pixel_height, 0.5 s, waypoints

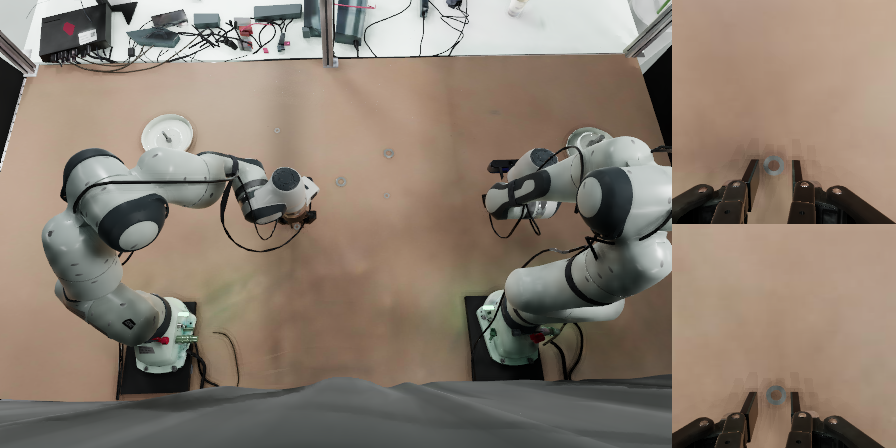R 527 1281 500, 1 100 0, 100 -1 3, 31. L -137 1283 443, -1 100 0, 100 1 3, 30. Camera 1309, 0 95 33, 100 1 0

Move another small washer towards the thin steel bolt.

R494208020499501501501 L297224027501501500501
